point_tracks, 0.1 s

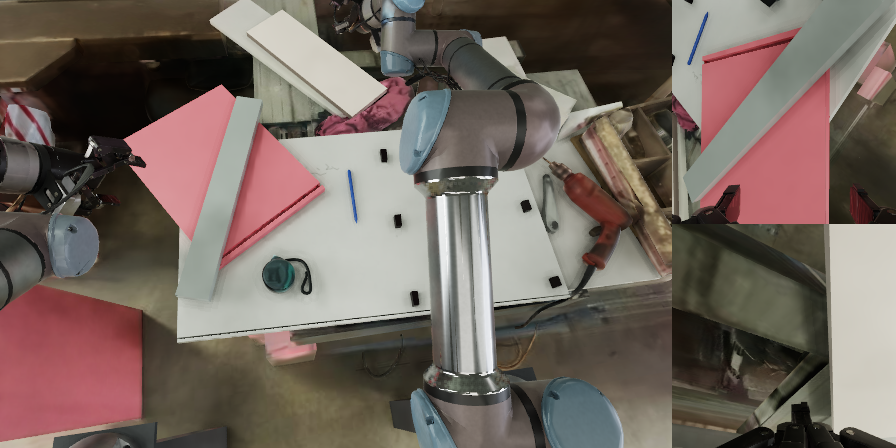R 15 -542 1055, -45 -21 87, -81 49 -30, 0. L -381 -77 705, 37 2 93, -64 73 25, 87. Camera 772, 7 -43 -90
0: (363.7, 16.6, 0.951)
1: (344.3, 26.7, 1.058)
2: (338.5, 29.1, 1.052)
10: (62.7, 173.1, 0.594)
11: (115.5, 203.5, 0.719)
12: (145.1, 159.8, 0.692)

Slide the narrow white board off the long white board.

0: (363.3, 20.3, 0.959)
1: (344.0, 29.9, 1.066)
2: (338.2, 32.4, 1.060)
10: (62.7, 173.0, 0.594)
11: (115.5, 203.4, 0.719)
12: (145.1, 159.7, 0.692)
